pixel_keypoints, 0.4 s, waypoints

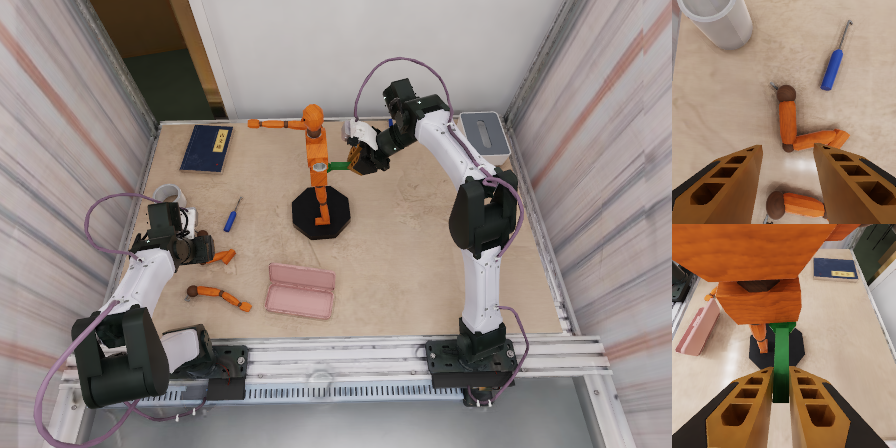R 39 -145 932, -73 35 59, -1 -87 49, 14. L -351 62 965, -7 3 100, 99 -11 7, 50. Camera 939, 0 -50 -87

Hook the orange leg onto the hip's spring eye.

R557375500516416504516405497 L349536536375530531351535531
